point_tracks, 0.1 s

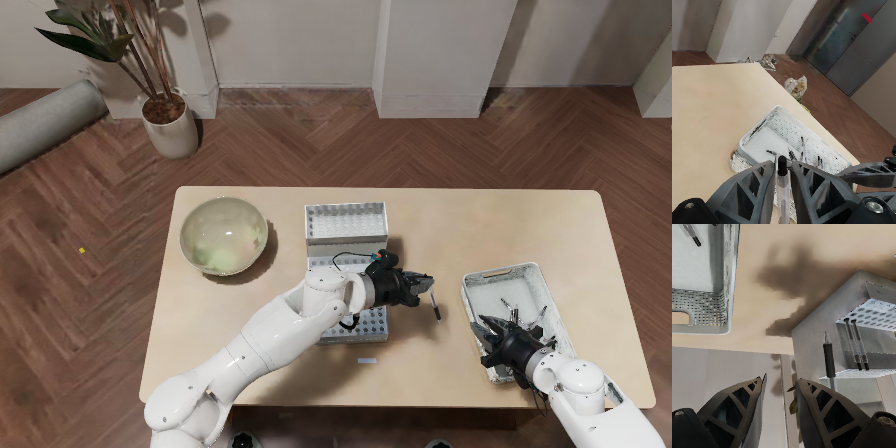R 304 206 1168, -45 -32 83, -87 36 -34, 21. L 189 121 1157, 86 -7 51, 50 34 -79, 9. Camera 1300, 0 -50 -87
0: (520.2, 349.3, 1.068)
1: (486.4, 316.8, 1.175)
2: (471.2, 324.8, 1.161)
10: (379.3, 289.1, 1.096)
11: (430.3, 284.6, 1.145)
12: (421.6, 278.7, 1.169)

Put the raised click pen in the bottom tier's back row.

0: (530.3, 348.6, 1.068)
1: (497.5, 318.6, 1.179)
2: (481.9, 325.3, 1.165)
10: (370.2, 292.4, 1.098)
11: (419.4, 286.1, 1.153)
12: (413.5, 281.8, 1.169)
